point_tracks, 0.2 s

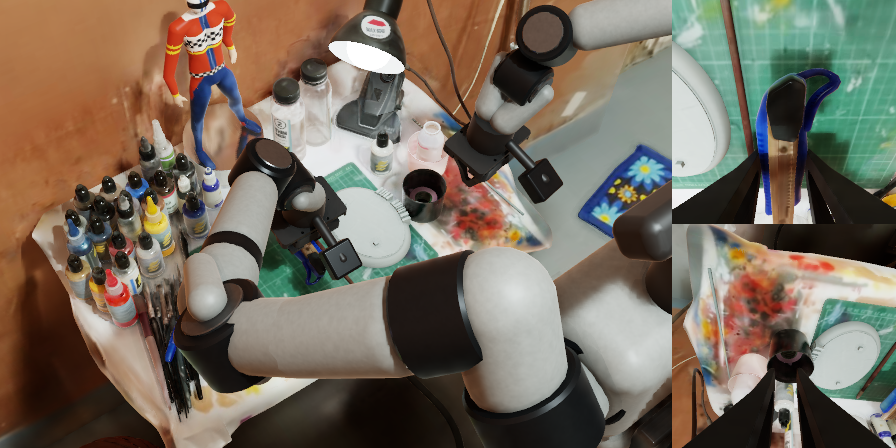R 186 -66 1236, -9 50 86, -71 57 -40, 15. L -49 24 1279, -7 48 88, -82 47 -32, 32. Camera 1105, 0 -58 -81
0: (494.1, 123.5, 1.132)
1: (481.2, 168.6, 1.243)
2: (464.3, 182.9, 1.228)
10: (304.0, 198.1, 1.174)
11: (285.6, 249.8, 1.271)
12: (316.4, 232.2, 1.287)

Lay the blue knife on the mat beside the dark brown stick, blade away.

0: (493.9, 123.6, 1.132)
1: (481.2, 168.5, 1.243)
2: (463.8, 183.2, 1.228)
10: (304.5, 200.3, 1.183)
11: (288.5, 249.9, 1.281)
12: (312.7, 235.8, 1.295)
